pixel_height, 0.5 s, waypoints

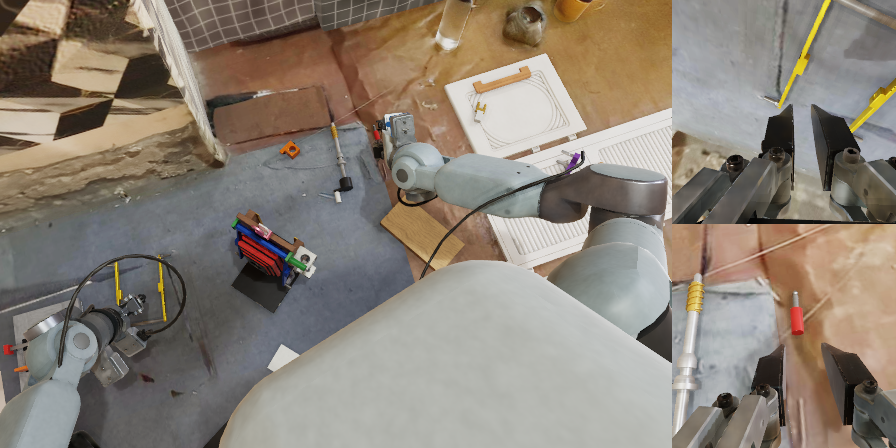R 115 1130 548, -12 81 58, 98 0 21, 25. L -411 1080 159, 3 91 42, -85 25 -47, 12. Camera 1202, 0 96 29, 100 0 0

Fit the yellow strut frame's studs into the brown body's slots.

R384141072500500500501 L110331059510534533499
